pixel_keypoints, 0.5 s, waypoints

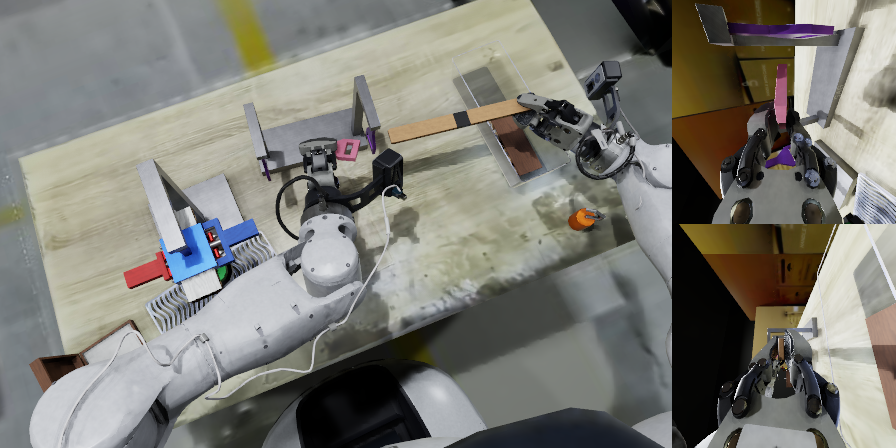R 314 -208 849, -81 -56 17, 2 26 96, 8. L -28 -125 814, -8 -78 62, 11 61 78, 8. Camera 908, 0 -26 -96

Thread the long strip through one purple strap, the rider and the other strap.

R736370507675311509671320499 L489456499484381495483367502
